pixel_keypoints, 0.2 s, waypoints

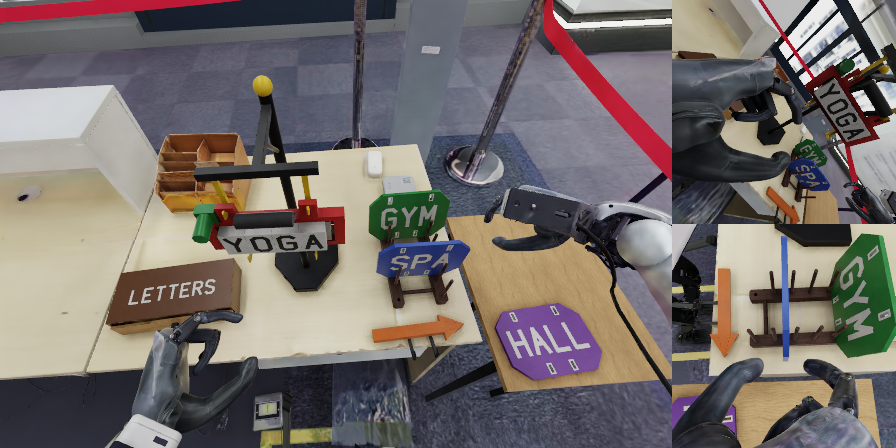R 278 10 531, -51 51 69, -4 -82 58, 36, tips 72 95 128, 60 140 130, 38 110 68, 21 117 74, -1 120 70. L -111 137 352, 89 -32 33, 40 88 -25, 41, tips 54 -94 137, 44 -151 138, 17 -115 74, -1 -124 83, -22 -128 77. Camera 638, -3 -58 -82

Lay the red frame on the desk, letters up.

R725448500662530497650487503t500500500i500500500 L287743452414697482396626465t500500500i500499500
